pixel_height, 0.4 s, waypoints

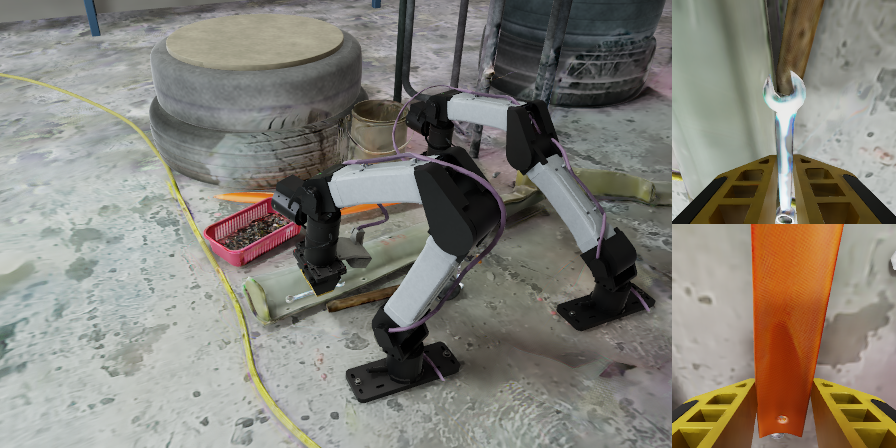R 254 751 1260, -2 100 5, -45 -6 89, 34. L -35 706 819, -8 99 13, 48 16 -86, 10. Camera 788, 0 56 83, 100 0 0

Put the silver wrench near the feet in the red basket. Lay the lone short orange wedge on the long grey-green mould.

R461179106499502499466 L289250102499500499490
